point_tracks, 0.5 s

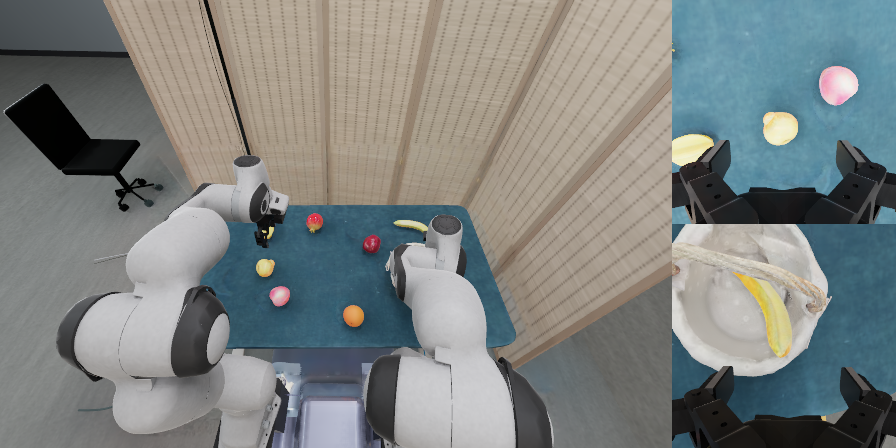R 343 167 968, 21 51 83, 97 1 -25, 85. L -236 40 988, -1 63 78, -11 77 -63, 85. Camera 1083, 1 -63 -78
0: (438.6, 258.3, 0.868)
1: (419.6, 271.6, 0.981)
2: (451.7, 273.2, 0.955)
10: (262.5, 212.9, 0.894)
11: (265.0, 247.7, 0.955)
12: (272.9, 223.9, 1.020)

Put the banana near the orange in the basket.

0: (440.3, 257.1, 0.846)
1: (420.2, 270.7, 0.959)
2: (453.2, 272.5, 0.933)
